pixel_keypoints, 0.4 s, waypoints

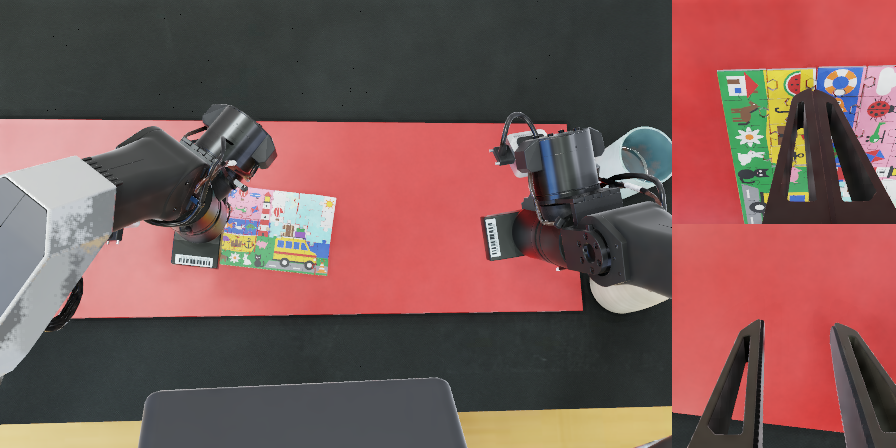R 200 2 803, -12 -6 99, 98 -17 11, 30. L -150 7 824, -5 17 98, 10 -98 17, 1. Camera 852, 8 -19 -98

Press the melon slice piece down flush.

R715514500634513497708492503 L366476494384466499373542490
